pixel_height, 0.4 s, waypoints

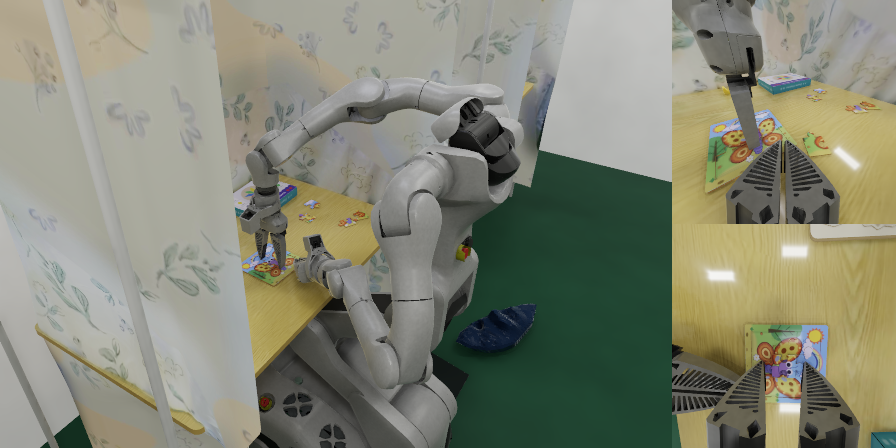R -193 1039 1333, 0 100 -1, -81 0 59, 66. L -109 1041 1322, -36 49 79, 91 0 41, 4. Camera 1061, 0 56 83, 100 0 0

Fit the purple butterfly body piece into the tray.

R272259022501500501513 L300262021500500500501
